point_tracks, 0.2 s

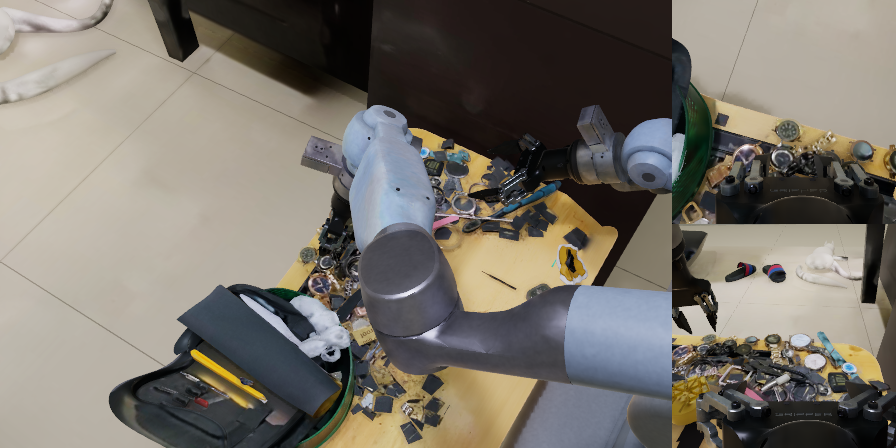R 240 -86 1283, -76 6 65, 41 -74 54, 103. L -16 30 1295, -25 48 84, 28 -79 54, 48. Camera 1149, 0 -56 -83
0: (543.8, 165.7, 1.206)
1: (466.1, 199.6, 1.250)
2: (488.2, 148.6, 1.317)
10: (344.5, 205.9, 1.194)
11: (332.3, 225.5, 1.313)
12: (320.7, 257.5, 1.277)

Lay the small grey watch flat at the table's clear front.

10: (338.7, 206.1, 1.198)
11: (326.7, 225.9, 1.317)
12: (315.7, 258.0, 1.280)
